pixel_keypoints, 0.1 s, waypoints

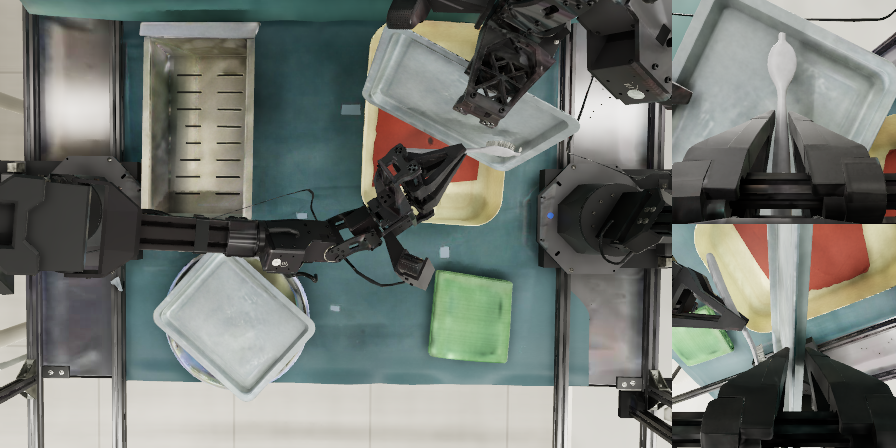R 167 -168 495, -3 3 100, 46 -89 4, 11. L 161 -91 583, 83 -56 -8, 31 34 89, 7. Camera 859, -1 2 -100

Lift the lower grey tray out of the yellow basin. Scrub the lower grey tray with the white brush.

R704203485644289489652266488 L547473498623404491622393501
